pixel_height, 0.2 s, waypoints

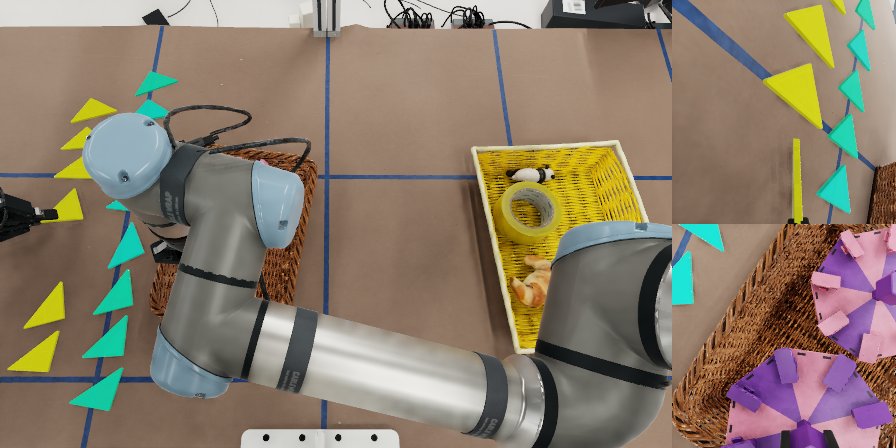R -186 652 198, 1 100 0, 91 -1 42, 27. L -542 773 306, 72 62 32, 57 -79 25, 5. Camera 812, 1 94 35, 100 -1 0

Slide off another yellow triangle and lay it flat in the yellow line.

R214252160500500500473 L052216038500500500495
